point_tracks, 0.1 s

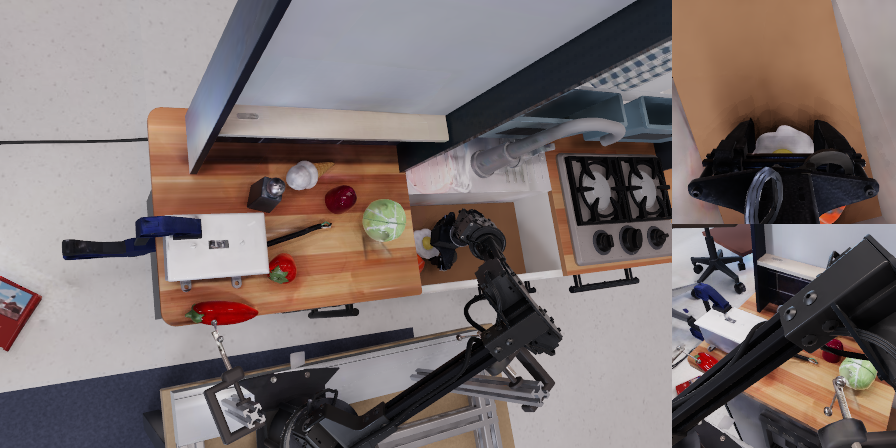R 188 39 954, -20 22 95, -13 96 -25, 49. Camera 800, 42 -18 -89
0: (469.6, 231.9, 0.839)
1: (441.9, 227.4, 0.962)
2: (438.8, 264.5, 0.945)

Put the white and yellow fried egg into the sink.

0: (472.1, 230.8, 0.841)
1: (445.1, 228.6, 0.963)
2: (441.9, 259.2, 0.950)
